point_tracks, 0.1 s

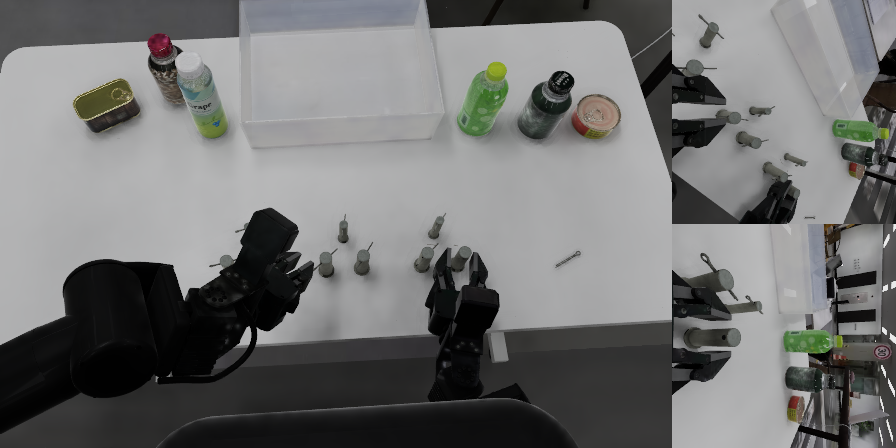R 193 58 842, 17 -76 63, 98 16 -6, 34. L -53 60 757, 43 -24 87, 80 55 -24, 16. Camera 846, 0 -38 -93
0: (458.6, 329.3, 0.767)
1: (443.1, 258.2, 0.844)
2: (477.9, 264.0, 0.841)
10: (249.2, 298.4, 0.653)
11: (308.0, 274.6, 0.753)
12: (288.0, 260.1, 0.762)

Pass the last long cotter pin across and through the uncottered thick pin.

0: (458.6, 329.9, 0.766)
1: (443.0, 258.7, 0.844)
2: (478.2, 264.5, 0.840)
10: (249.2, 298.3, 0.653)
11: (308.2, 274.8, 0.753)
12: (287.7, 259.8, 0.762)
